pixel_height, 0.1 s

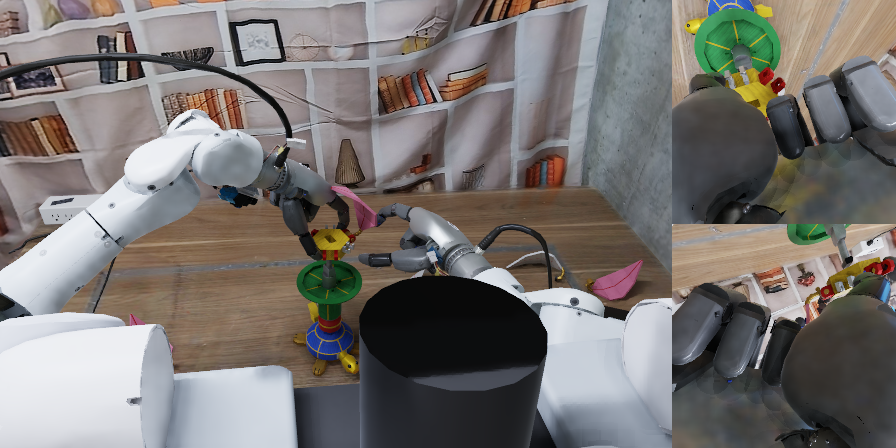R 58 543 684, -74 58 33, -30 14 -94, 66, tips -40 -136 230, -38 -213 230, -7 -148 128, 12 -151 122, 32 -151 116. L -22 556 707, 5 100 -4, 42 2 91, 60, tips -49 135 234, -50 208 233, -12 147 136, 10 150 133, 29 151 125. Camera 813, 0 59 81, 100 0 0

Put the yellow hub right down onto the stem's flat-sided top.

R361241288502495506501t500500500i500500500 L320244247501497501457t499499500i500500500r500500500
